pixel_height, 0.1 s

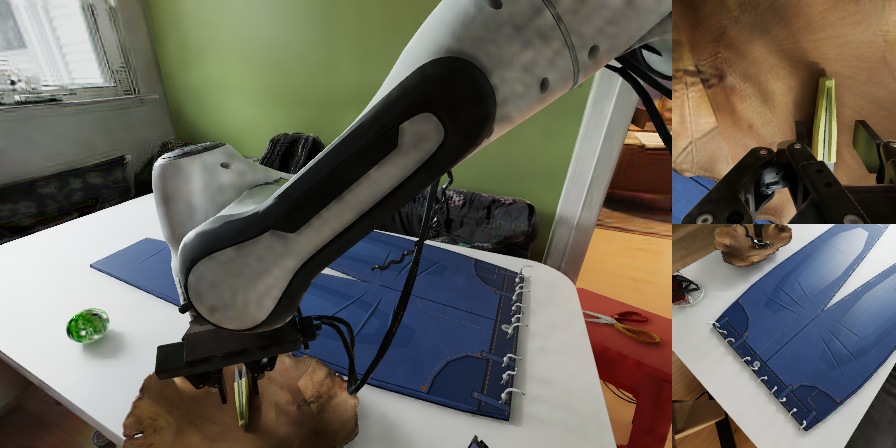R -150 409 319, 0 100 0, -96 0 -28, 40. Camera 452, -1 43 91, 100 3 0

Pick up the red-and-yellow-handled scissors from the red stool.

R252354094500501499501
